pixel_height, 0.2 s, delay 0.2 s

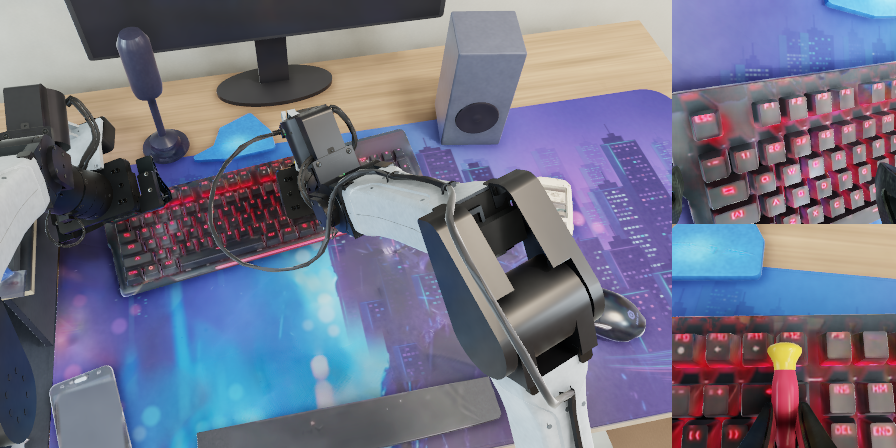R -41 700 560, -23 70 67, 95 0 33, 12. L -271 668 491, 22 85 47, 94 -32 15, 98. Camera 751, 0 82 57, 100 0 0

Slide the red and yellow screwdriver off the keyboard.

R387135108496500499493 L131205084500500500501
